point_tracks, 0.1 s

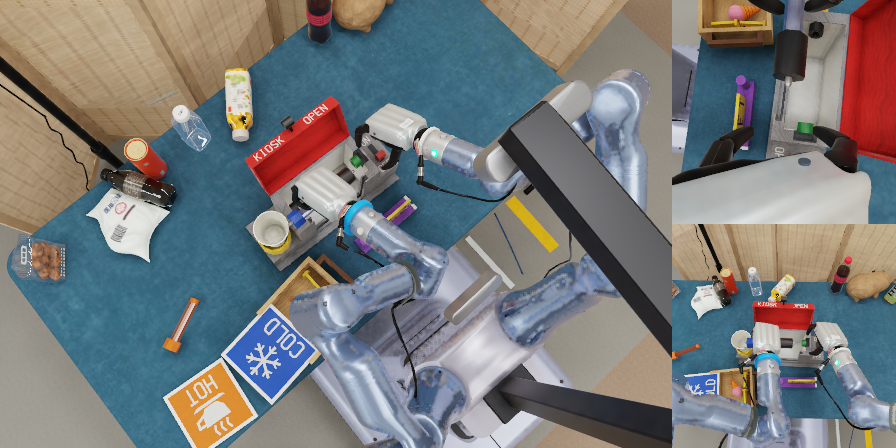R 75 -145 1110, -30 49 82, -72 -68 15, 62, tips -1 62 132, 0 141 139, -11 89 83, -29 88 79, -49 93 78. L -32 -53 1094, -10 11 99, -65 -76 2, 21, tips 8 72 133, 10 117 139, 16 85 84, 33 86 78, 51 92 73. Camera 1292, 1 -22 -98
0: (394.1, 117.0, 1.011)
1: (386.3, 167.7, 1.103)
2: (357.9, 142.0, 1.116)
3: (-0.001, 0.062, 0.132)
4: (0.000, 0.141, 0.139)
5: (-0.011, 0.089, 0.083)
6: (-0.029, 0.088, 0.079)
7: (-0.049, 0.093, 0.078)
10: (325.1, 188.1, 0.976)
11: (314.2, 191.0, 1.095)
12: (327.0, 206.0, 1.094)
13: (0.008, 0.072, 0.133)
14: (0.010, 0.117, 0.139)
15: (0.016, 0.085, 0.084)
16: (0.033, 0.086, 0.078)
17: (0.051, 0.092, 0.073)

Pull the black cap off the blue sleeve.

0: (385.1, 123.4, 1.002)
1: (377.4, 173.6, 1.094)
2: (349.8, 148.5, 1.106)
3: (-0.001, 0.061, 0.132)
4: (0.000, 0.142, 0.139)
6: (-0.029, 0.088, 0.080)
10: (324.8, 188.1, 0.975)
11: (317.1, 194.6, 1.094)
12: (323.4, 202.0, 1.093)
